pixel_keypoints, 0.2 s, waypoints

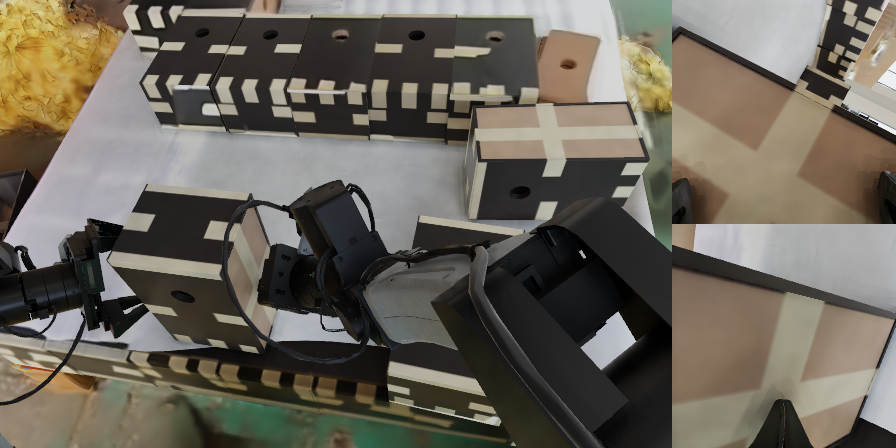R -88 76 639, -67 12 74, 73 28 62, 0. L -241 56 665, 83 -20 52, 2 -92 -38, 91. Camera 659, -11 -58 -81

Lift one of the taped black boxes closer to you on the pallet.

R487589491417594488430597489 L219606502316510497328623497
